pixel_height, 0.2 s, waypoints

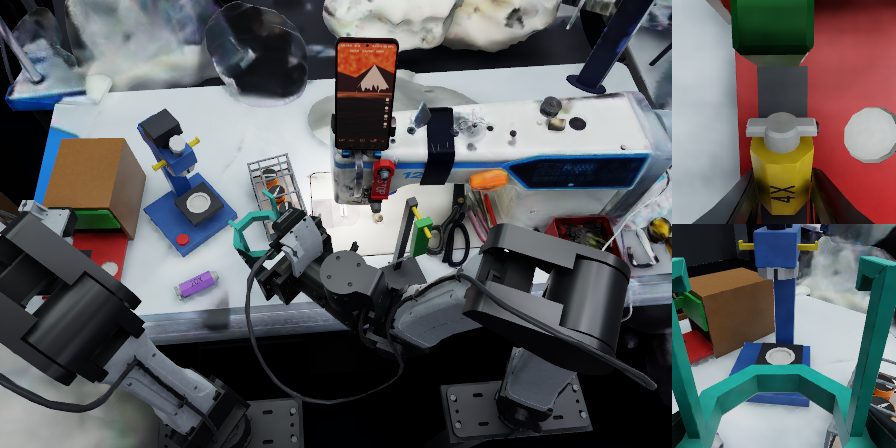R -104 679 342, -75 13 65, 66 0 75, 78. L -430 783 325, -1 95 31, 100 0 1, 27. Camera 826, 0 88 47, 100 0 0

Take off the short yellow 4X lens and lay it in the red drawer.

R265238147500500500495 L070277043500500500511
